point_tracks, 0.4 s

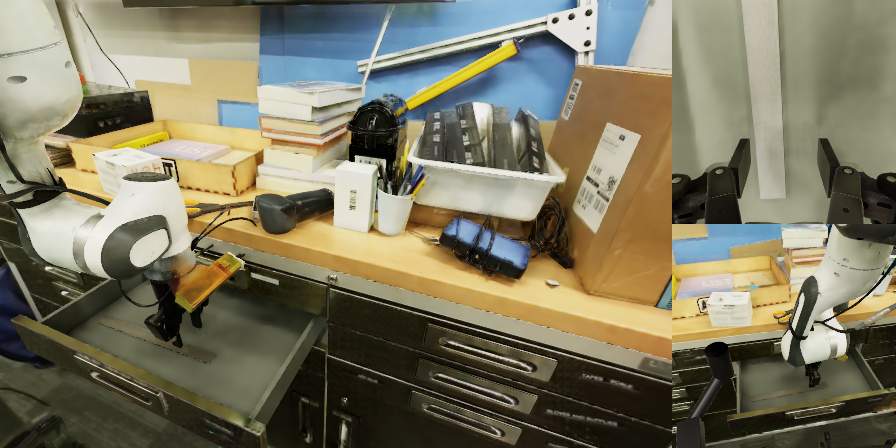R -309 226 688, -3 87 48, 38 -44 82, 52. Camera 329, 3 -88 -47
0: (175.9, 287.6, 0.630)
1: (174.0, 345.5, 0.658)
2: (199.8, 321.0, 0.717)

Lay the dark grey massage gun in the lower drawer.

0: (166.2, 226.8, 0.548)
1: (152.3, 298.1, 0.570)
2: (204.6, 272.1, 0.639)
